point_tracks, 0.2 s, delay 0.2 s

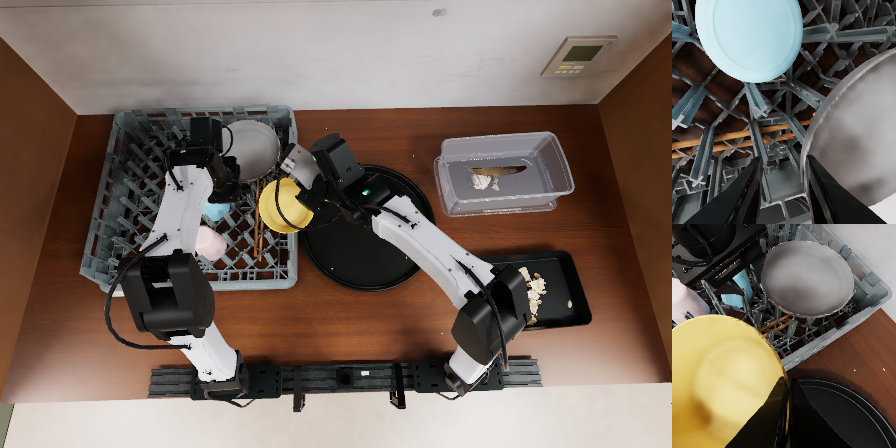R -78 -89 772, -59 -17 79, 51 -84 21, 4. L -251 -92 873, -1 6 100, -5 -100 5, 30. Camera 919, 0 -36 -93
0: (332.2, 187.4, 0.678)
1: (296.5, 187.0, 0.770)
2: (302.5, 177.9, 0.775)
10: (217.1, 176.8, 0.753)
11: (232.3, 175.9, 0.874)
12: (233.1, 196.2, 0.872)

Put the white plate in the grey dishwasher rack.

0: (291.9, 180.5, 0.707)
1: (263.0, 189.1, 0.800)
2: (269.2, 183.6, 0.809)
10: (150.7, 181.2, 0.667)
11: (172.3, 167.4, 0.787)
12: (179.9, 208.9, 0.787)
